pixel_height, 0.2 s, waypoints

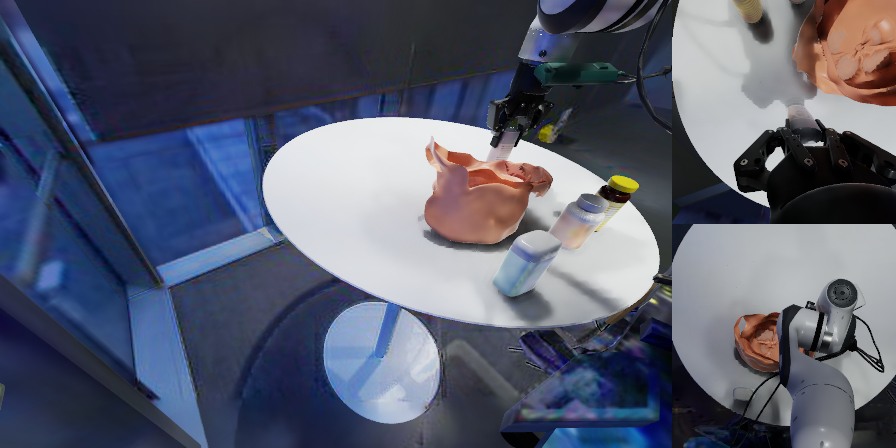R 410 241 617, -1 100 1, -99 0 -13, 48. Camera 342, 2 63 77, 100 -3 0

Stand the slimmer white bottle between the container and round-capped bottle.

R520115167498500499460
